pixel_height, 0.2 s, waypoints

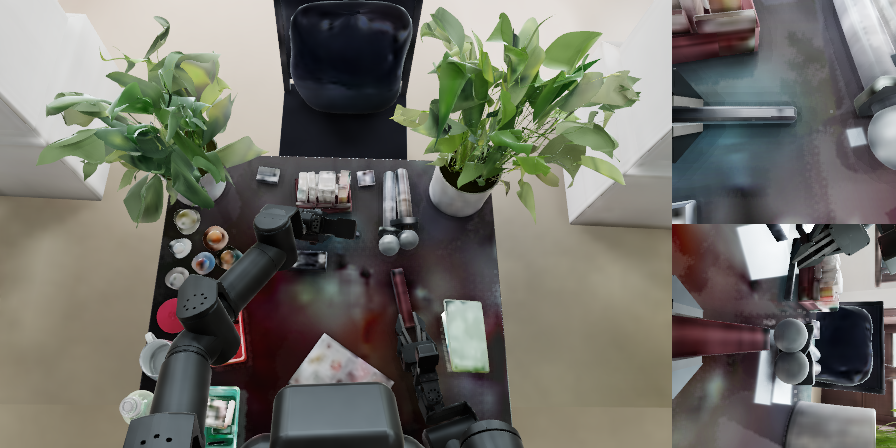R 170 1303 266, -17 31 94, 98 0 18, 29. L -35 1304 507, 30 92 25, -15 30 -94, 13. Camera 1328, -1 93 37, 100 1 0

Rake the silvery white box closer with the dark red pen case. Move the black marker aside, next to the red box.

R408320028500500500471 L319230055499500500487
